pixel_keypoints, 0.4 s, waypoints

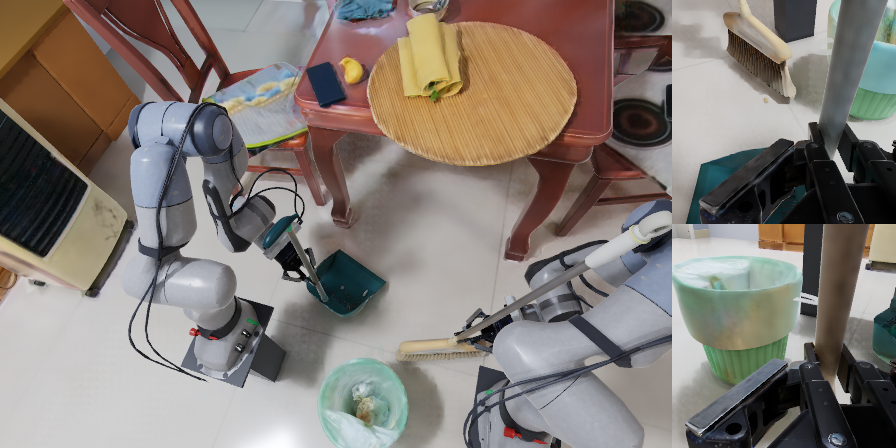R 362 332 1208, -93 30 20, -17 -86 48, 19. L -67 177 1304, 72 69 9, -64 71 -29, 19. Camera 1498, -15 -49 -86

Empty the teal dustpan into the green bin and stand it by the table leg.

R661662516622682519620672511 L449544494475586496479580492
